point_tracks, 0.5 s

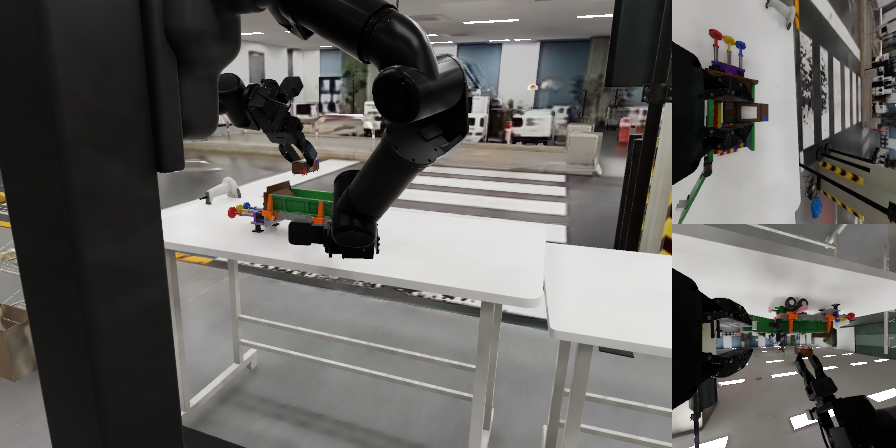R 39 -31 1137, 4 -28 96, 2 -96 -28, 41. L -90 -177 1342, 33 49 80, 89 13 -45, 40. Camera 412, 0 -96 -27
0: (352.2, 225.2, 1.021)
1: (352.0, 223.3, 1.145)
2: (352.8, 198.4, 1.128)
10: (286.0, 132.9, 1.246)
11: (313.1, 161.4, 1.329)
12: (294.8, 159.9, 1.356)

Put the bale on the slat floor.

0: (352.2, 225.1, 1.021)
1: (352.0, 223.6, 1.145)
2: (352.8, 198.2, 1.128)
10: (287.3, 146.1, 1.252)
11: (308.1, 172.9, 1.344)
12: (302.0, 172.4, 1.353)
